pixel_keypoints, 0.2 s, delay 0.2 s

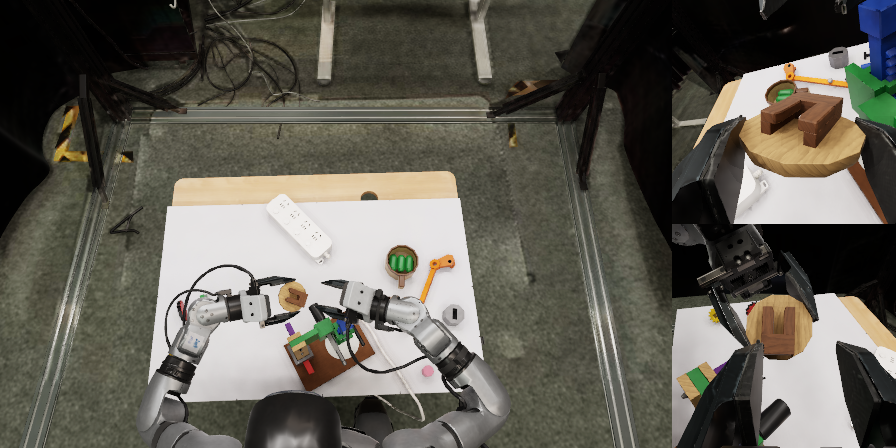R -24 139 918, -92 -15 37, 26 -92 28, 40. L -88 147 959, 93 -14 35, 15 99 -2, 60. Camera 1196, -1 -38 -92

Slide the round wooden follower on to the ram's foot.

R566628486500637473509588485 L378619517439620506437592502
